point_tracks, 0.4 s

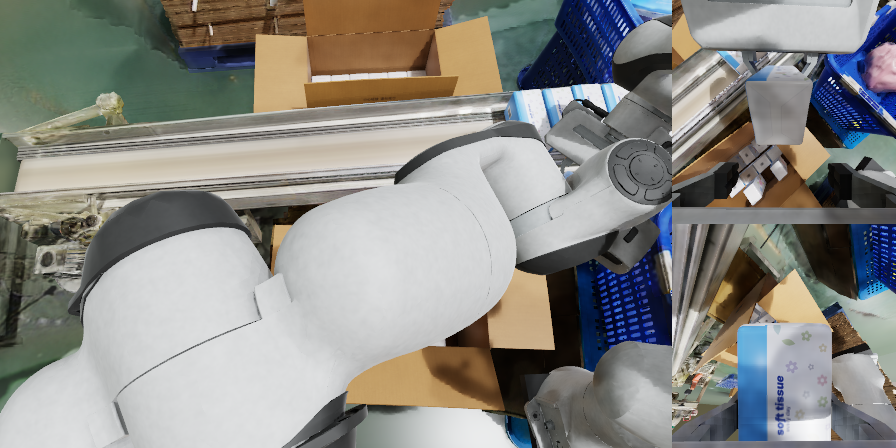R 420 -60 779, -49 75 44, 74 62 -24, 48. L 346 6 701, 17 20 96, 74 62 -26, 77. Camera 906, -3 -35 -94
0: (629.9, 132.2, 0.726)
1: (559.5, 178.3, 0.787)
2: (593.3, 201.8, 0.771)
10: (583.3, 210.0, 0.585)
11: (582.8, 247.2, 0.688)
12: (529.3, 208.7, 0.713)

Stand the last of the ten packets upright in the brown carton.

0: (633.8, 138.6, 0.727)
1: (563.1, 183.6, 0.786)
2: (594.6, 206.9, 0.769)
10: (593.2, 205.2, 0.580)
11: (591.5, 242.7, 0.683)
12: (538.5, 202.2, 0.708)
